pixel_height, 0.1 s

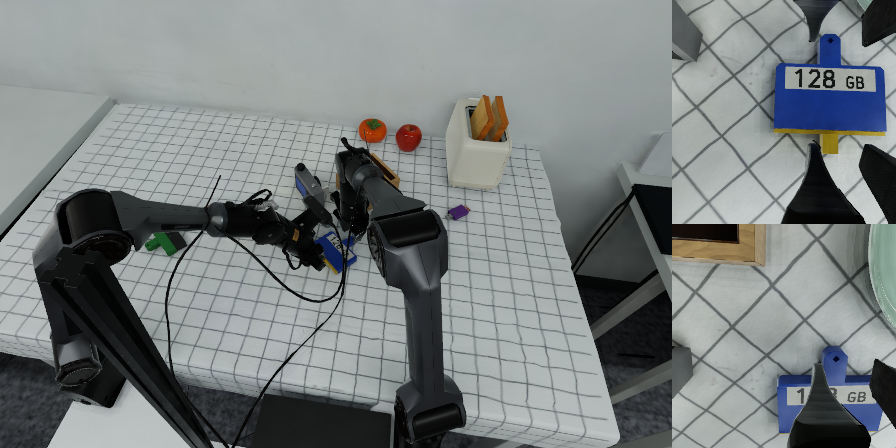R 45 723 549, 2 100 0, 60 -1 -80, 36. L -42 717 487, 38 88 29, 61 0 -79, 33. Camera 766, 0 78 62, 100 -1 0

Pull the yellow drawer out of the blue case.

R352233039500500499501 L315252050500500500499
